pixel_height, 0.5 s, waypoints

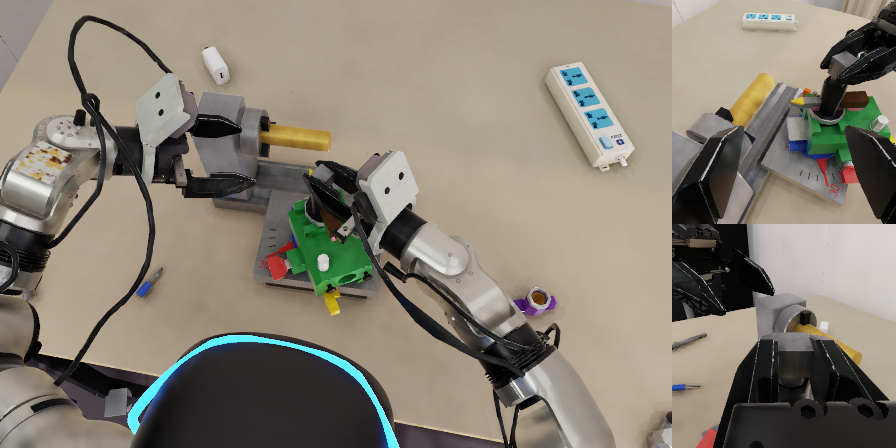R -20 511 326, -77 3 64, 64 2 77, 19. L -107 503 346, 87 43 25, 29 -2 -96, 70. Camera 710, 0 89 46, 100 0 0

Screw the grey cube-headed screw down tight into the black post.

R321173201503581498497 L238155207500500500501
